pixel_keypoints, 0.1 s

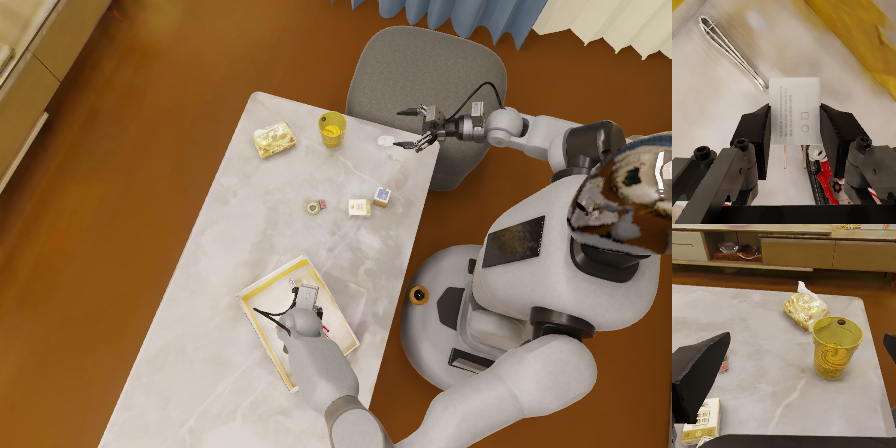R 170 -274 1247, -95 -5 30, 15 -94 32, 98. L -79 243 1282, 2 1 100, 98 19 -2, 32. Camera 1360, 1 -31 -95

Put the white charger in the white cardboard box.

R601357500 L470633509477623508470621508
